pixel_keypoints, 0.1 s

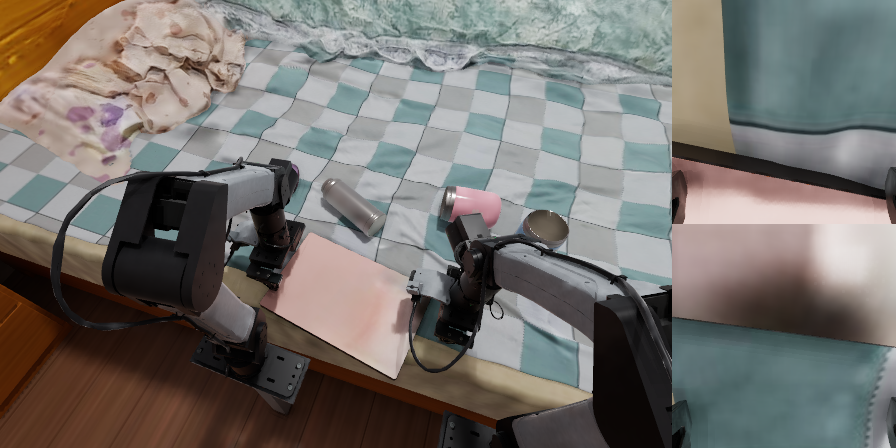R 221 178 709, -6 55 83, 34 -78 53, 98. L -113 87 765, 4 64 76, 29 -74 61, 98. Camera 699, -1 -58 -82

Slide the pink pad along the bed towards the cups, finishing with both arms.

R635600495607678496618595496 L436507501457529500433596502
